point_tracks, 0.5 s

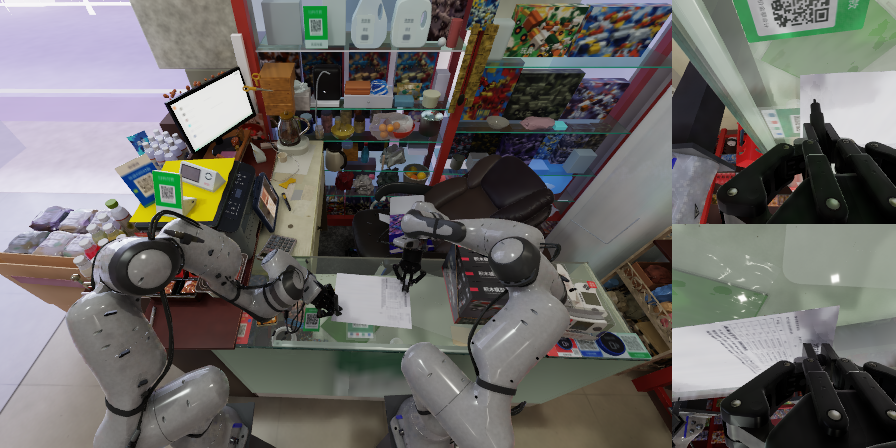R 276 255 1166, -16 98 13, 95 19 -25, 14. L 6 314 1063, 62 62 48, 19 -71 68, 14. Camera 1044, -1 -66 -75
0: (411.5, 259.1, 1.150)
1: (401.2, 287.2, 1.170)
2: (410.0, 289.4, 1.161)
10: (316.3, 293.8, 1.005)
11: (338.6, 306.4, 1.075)
12: (336.9, 315.1, 1.051)

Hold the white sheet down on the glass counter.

0: (399.4, 256.2, 1.060)
1: (381.0, 279.6, 1.108)
2: (384.7, 283.1, 1.097)
10: (307.6, 284.9, 0.988)
11: (330.4, 299.5, 1.055)
12: (332.7, 302.3, 1.037)
